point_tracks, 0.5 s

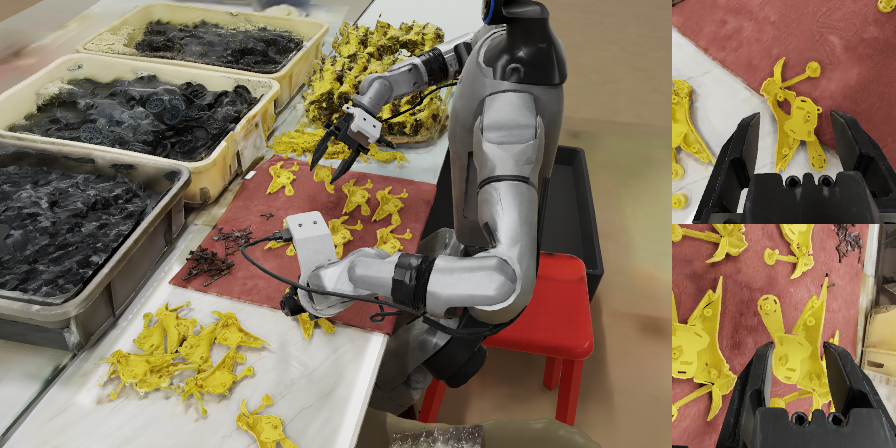R -22 -92 1175, -55 83 5, -81 -52 -26, 38. L -41 110 945, -24 24 94, 93 -23 30, 55. Camera 687, 0 -80 -60
0: (361.5, 114.7, 1.169)
1: (337.1, 180.7, 1.183)
2: (310.2, 162.8, 1.168)
10: (326.4, 288.8, 0.833)
11: (331.5, 294.8, 0.957)
12: (281.7, 308.8, 0.934)

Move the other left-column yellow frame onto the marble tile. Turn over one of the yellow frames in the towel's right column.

0: (361.6, 114.7, 1.169)
1: (328.3, 174.9, 1.178)
2: (319.1, 168.7, 1.173)
10: (326.7, 297.8, 0.843)
11: (332.3, 302.7, 0.967)
12: (282.3, 316.9, 0.944)
